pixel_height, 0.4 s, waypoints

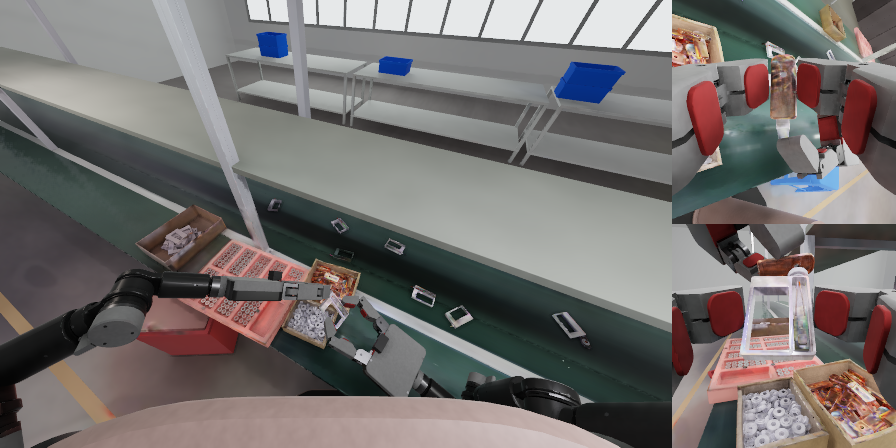R -1 643 268, -78 -16 60, 60 3 80, 33. L -27 602 304, 83 51 23, 55 -67 -49, 22. Base. Camera 879, 1 73 69, 100 -1 0

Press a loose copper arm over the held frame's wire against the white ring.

R334309237500500500491 L322290278492508506499 B500500500
